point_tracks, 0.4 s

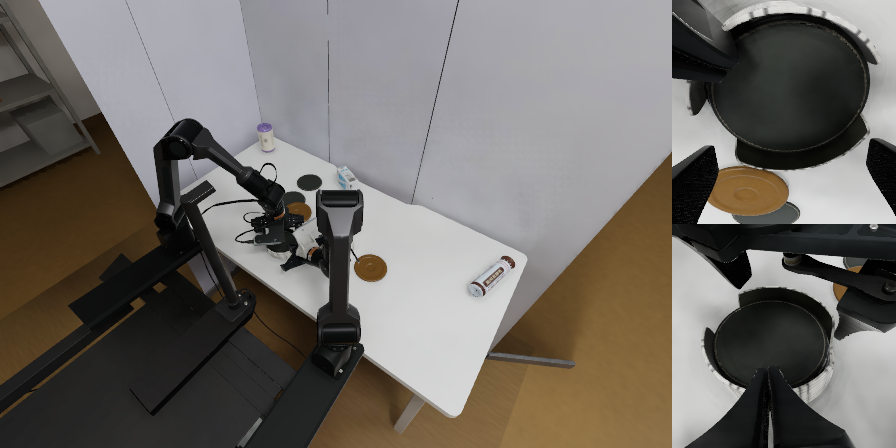R -143 78 1064, -63 -13 77, 70 -53 48, 0. L -186 23 1104, -4 44 90, -100 6 -8, 99. Camera 890, 0 -67 -74
0: (312.9, 255.5, 0.972)
1: (289.3, 249.8, 1.060)
2: (294.0, 246.3, 1.069)
10: (276.0, 214.3, 0.997)
11: (262.4, 232.1, 1.100)
12: (298.2, 229.8, 1.109)

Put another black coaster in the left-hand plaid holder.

10: (277.3, 197.1, 1.011)
11: (263.2, 221.1, 1.104)
12: (298.8, 216.3, 1.120)
